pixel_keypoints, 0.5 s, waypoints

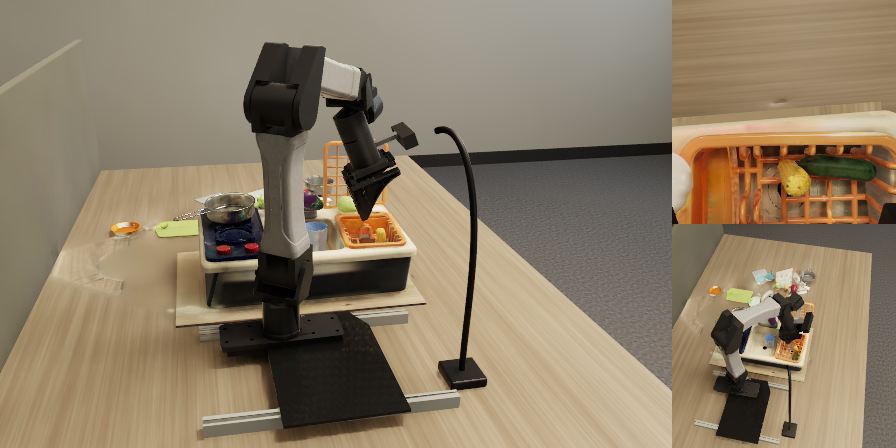R 49 -25 1250, 36 84 40, 15 37 -92, 36. Camera 597, 1 -92 -38

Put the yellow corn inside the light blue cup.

R517421506540491505546508500
